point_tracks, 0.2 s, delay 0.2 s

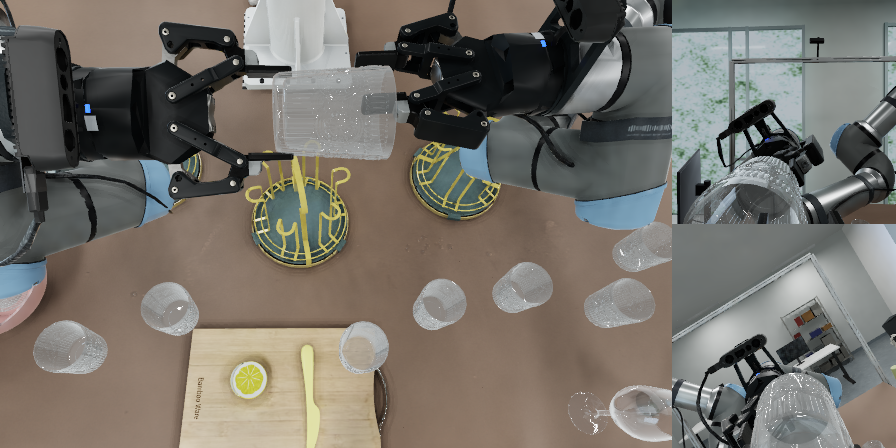R -43 -94 370, 100 -2 9, 1 99 13, 67. L 31 -126 386, -99 8 -11, -12 -91 39, 44. Camera 815, 7 -41 -91
0: (140.3, 114.7, 0.359)
1: (284.2, 61.8, 0.364)
2: (286.9, 165.9, 0.375)
10: (497.9, 76.2, 0.399)
11: (364.9, 55.3, 0.399)
12: (375.7, 111.6, 0.373)

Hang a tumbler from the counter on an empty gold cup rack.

0: (109.0, 111.4, 0.354)
1: (256.0, 82.5, 0.362)
2: (258.1, 139.3, 0.368)
10: (499.1, 73.9, 0.395)
11: (365.0, 53.0, 0.395)
12: (375.7, 109.0, 0.370)
